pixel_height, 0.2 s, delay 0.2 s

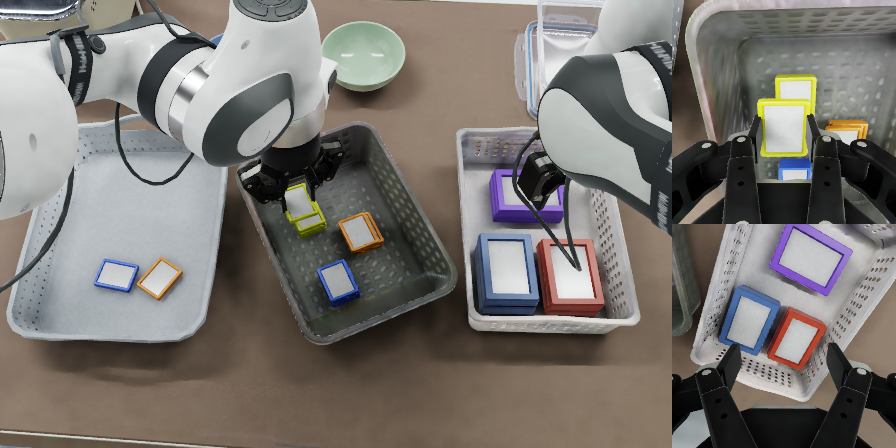R 269 688 423, 1 100 0, 91 0 40, 77. L -60 781 470, 1 100 -2, 93 0 38, 38. Camera 858, -1 88 48, 100 1 0

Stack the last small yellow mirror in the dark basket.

R564191170500500500500 L305203049503498502483
